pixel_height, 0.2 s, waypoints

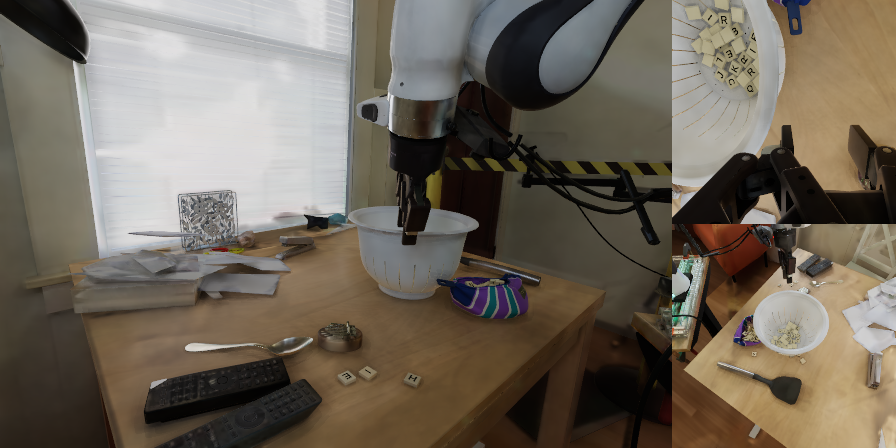R 117 141 552, 4 93 37, 0 37 -93, 45. Camera 319, 0 24 97, 100 -2 0

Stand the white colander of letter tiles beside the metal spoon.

R422218192501499503506
